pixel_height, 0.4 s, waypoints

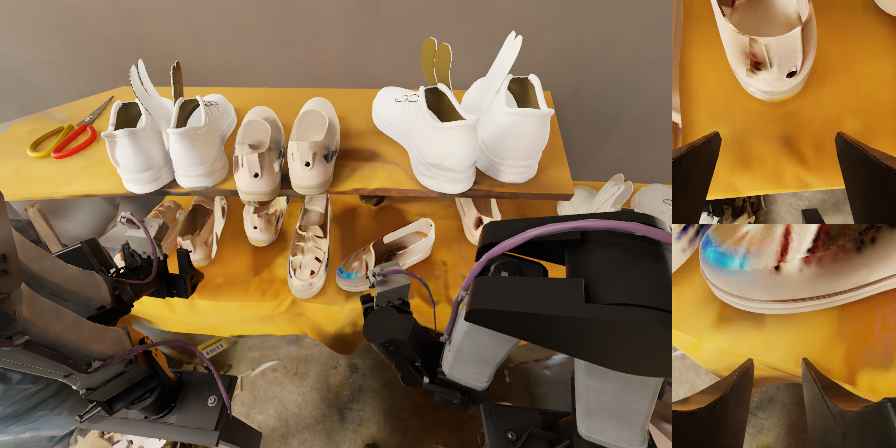R 56 586 283, -24 40 89, 96 -2 27, 35. L -368 566 362, 17 53 83, 98 -3 -19, 86. Camera 609, -3 76 65, 100 4 0

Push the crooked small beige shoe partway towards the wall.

R378305023501502500484 L181269049503501501501
